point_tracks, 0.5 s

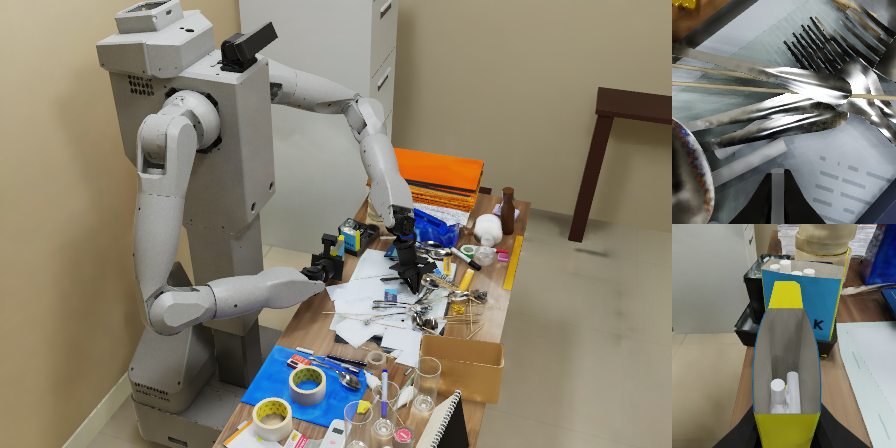R 1 109 2092, 33 -27 91, 94 19 -28, 25. L 236 198 1993, 24 94 26, -80 34 -49, 8. Camera 1310, 0 -83 -56
0: (323.2, 271.2, 1.983)
1: (329.5, 257.0, 2.098)
2: (343.1, 260.0, 2.085)
10: (406.6, 253.0, 1.962)
11: (411.5, 291.8, 1.987)
12: (418.3, 288.3, 2.000)

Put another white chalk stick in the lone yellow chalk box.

0: (323.3, 271.2, 1.983)
1: (330.1, 257.1, 2.098)
2: (342.7, 259.9, 2.086)
10: (402.1, 234.4, 1.938)
11: (405.7, 274.3, 1.960)
12: (412.4, 271.9, 1.969)
